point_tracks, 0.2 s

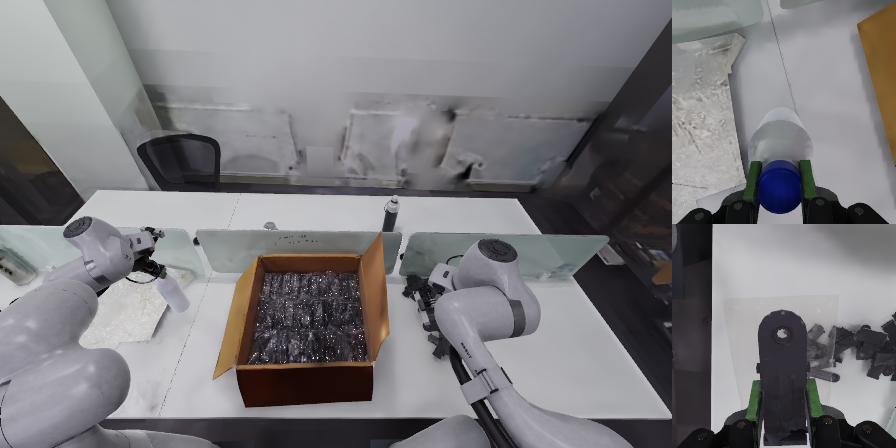R 305 277 789, 0 67 74, -18 -73 66, 32. L -622 175 992, 3 49 87, 97 18 -14, 31. Camera 1152, 3 -70 -72
0: (459.2, 303.4, 0.700)
1: (449.4, 332.6, 0.771)
2: (441.2, 314.5, 0.806)
10: (136.4, 260.9, 0.887)
11: (165.0, 275.4, 0.988)
12: (152.2, 272.4, 0.995)

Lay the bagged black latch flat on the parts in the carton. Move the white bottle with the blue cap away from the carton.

0: (434.0, 277.1, 0.691)
1: (423.6, 305.1, 0.770)
2: (421.4, 298.5, 0.784)
10: (138.6, 260.2, 0.922)
11: (162.6, 273.3, 1.025)
12: (157.8, 272.1, 1.028)
